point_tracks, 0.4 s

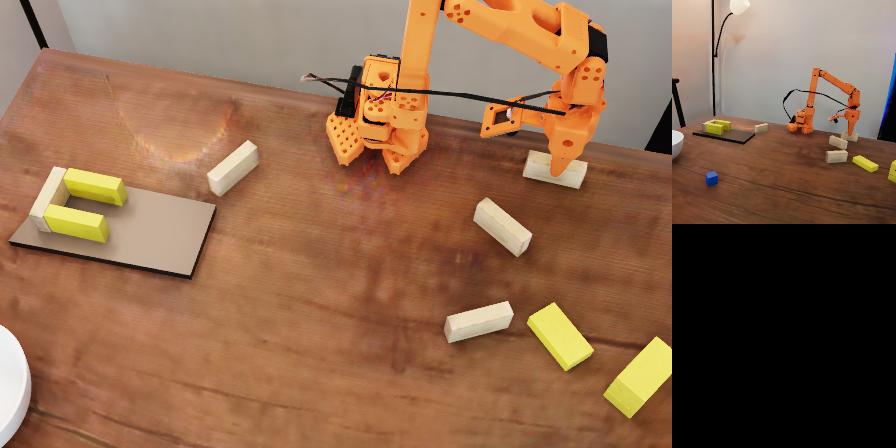R 234 -72 840, 3 56 83, -26 80 -54, 23. Camera 700, 0 -54 -84
0: (584.3, 73.4, 0.741)
1: (561.0, 140.4, 0.851)
2: (556.3, 171.1, 0.828)

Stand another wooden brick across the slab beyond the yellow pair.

0: (584.0, 73.7, 0.741)
1: (559.4, 148.6, 0.846)
2: (557.1, 163.0, 0.835)
